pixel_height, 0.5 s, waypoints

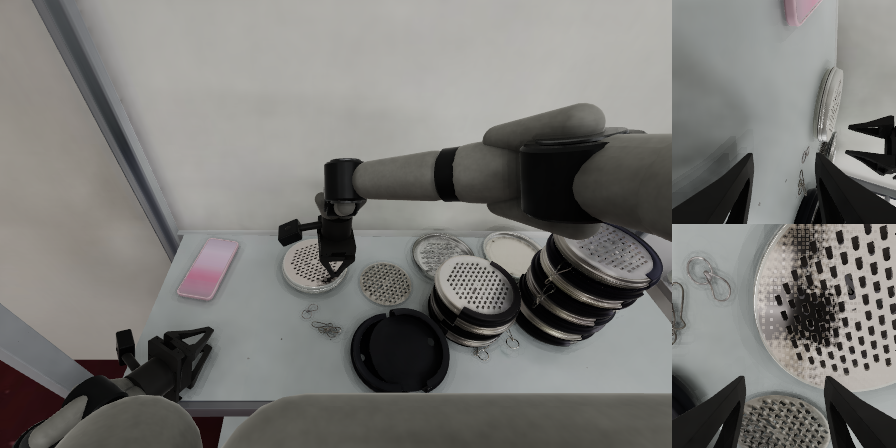R 8 549 430, -3 100 -9, -10 8 99, 49. L -224 583 276, 44 42 80, 19 -91 37, 39. Base. Camera 618, 2 71 71, 100 -2 0

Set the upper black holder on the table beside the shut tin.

R357272080493500492495 L207342034500500500501 B500500500
